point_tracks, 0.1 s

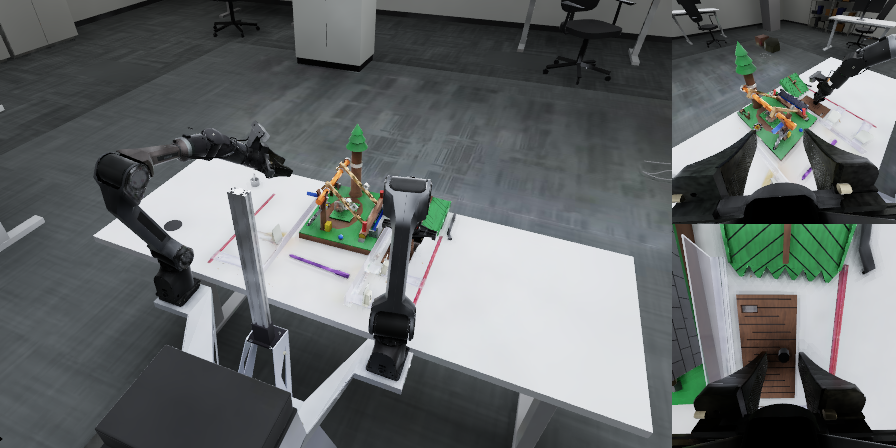R 221 63 1353, 8 67 74, 92 23 -31, 40. L -147 -163 1247, 78 18 60, 42 57 -71, 59. Camera 926, -1 -78 -62
0: (409.9, 217.6, 1.264)
1: (398.7, 242.0, 1.362)
2: (417.8, 246.9, 1.343)
10: (245.2, 154.4, 1.175)
11: (288.4, 173.0, 1.219)
12: (279.1, 159.6, 1.275)

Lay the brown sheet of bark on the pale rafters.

0: (409.9, 219.5, 1.270)
1: (398.7, 243.5, 1.369)
2: (417.7, 248.6, 1.349)
10: (245.2, 154.4, 1.175)
11: (288.5, 173.0, 1.219)
12: (279.0, 159.6, 1.275)
